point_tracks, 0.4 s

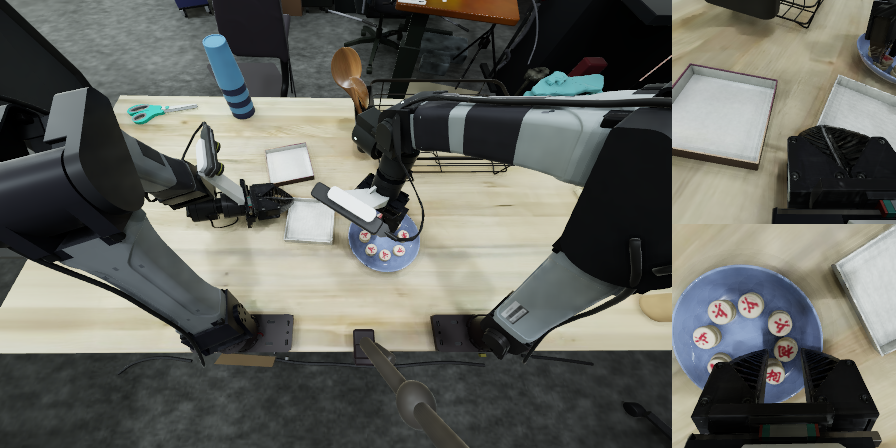R 84 -2 538, -14 60 79, -82 -51 25, 37. L -120 -65 567, 90 -16 42, 36 80 -48, 0. Camera 525, 2 -40 -92
0: (386.2, 187.1, 0.444)
1: (380.9, 229.4, 0.531)
2: (360.6, 217.3, 0.545)
10: (238.1, 204.4, 0.517)
11: (289.9, 201.6, 0.562)
12: (287.8, 195.7, 0.571)

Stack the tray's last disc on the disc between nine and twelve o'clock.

0: (392.6, 178.2, 0.409)
1: (387.0, 225.5, 0.498)
2: (358.5, 207.8, 0.513)
10: (238.0, 205.8, 0.518)
11: (289.6, 203.6, 0.565)
12: (287.6, 197.9, 0.574)
